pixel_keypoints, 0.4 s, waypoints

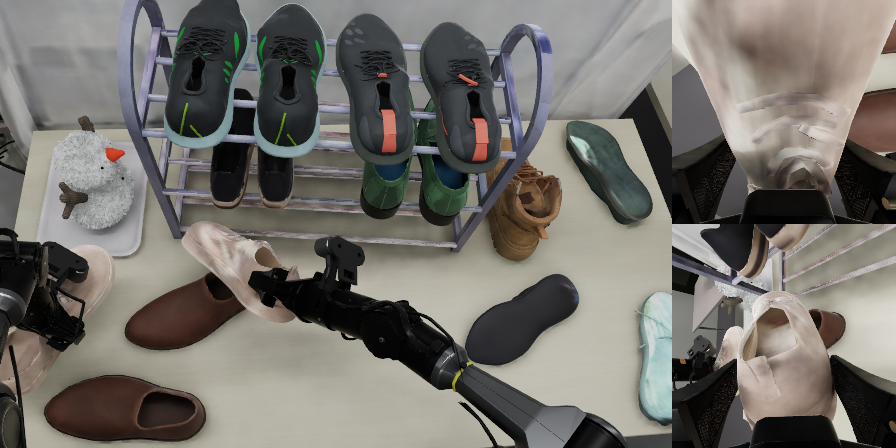R -87 96 862, -70 -17 69, 63 31 71, 86. L -474 168 902, -29 54 79, 87 49 -2, 84. Camera 1046, 9 -44 -90

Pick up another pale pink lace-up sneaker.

R532645597479571607501592570 L240608472283631500242626490
